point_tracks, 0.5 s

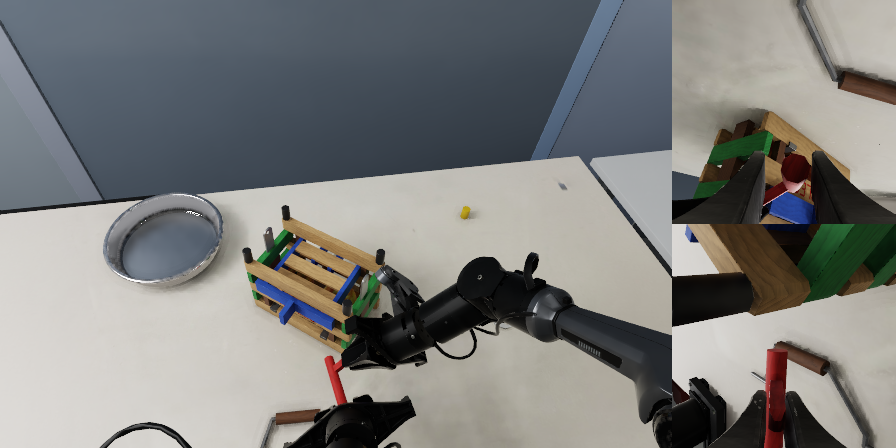R 22 199 645, -74 49 46, 67 46 59, 8. L 16 258 602, -2 10 100, -94 34 -5, 27. Camera 746, 0 -65 -76
0: (418.2, 328.3, 0.589)
1: (344.7, 356.8, 0.637)
2: (356.8, 362.0, 0.653)
10: (351.8, 447.7, 0.483)
11: (331.4, 417.9, 0.601)
12: (363.2, 405.8, 0.603)

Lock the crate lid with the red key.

0: (418.4, 328.4, 0.589)
1: (346.6, 357.7, 0.639)
2: (355.4, 361.4, 0.650)
10: (349.4, 447.5, 0.485)
11: (328.5, 418.3, 0.603)
12: (360.6, 405.7, 0.606)
